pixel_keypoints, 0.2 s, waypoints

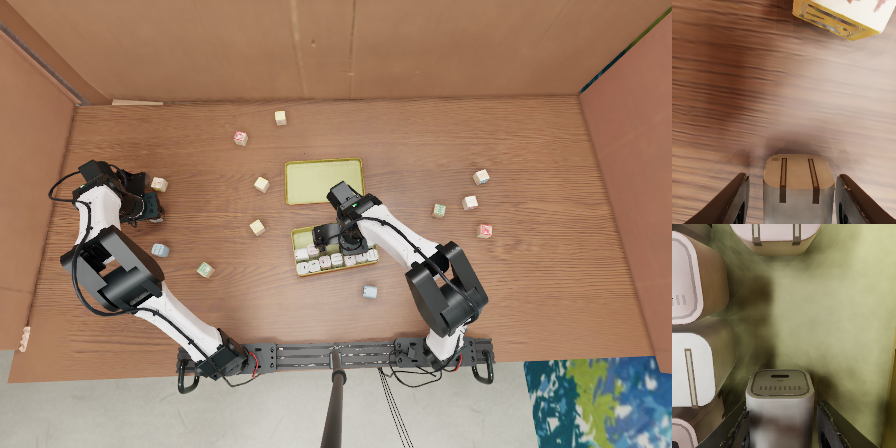R 27 53 926, -17 33 93, -17 -94 30, 33. L -517 -31 957, -4 13 99, 98 -20 6, 39. Camera 932, 0 -29 -96

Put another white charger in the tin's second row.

R520510499513546498508514500 L296474503327485501313489503
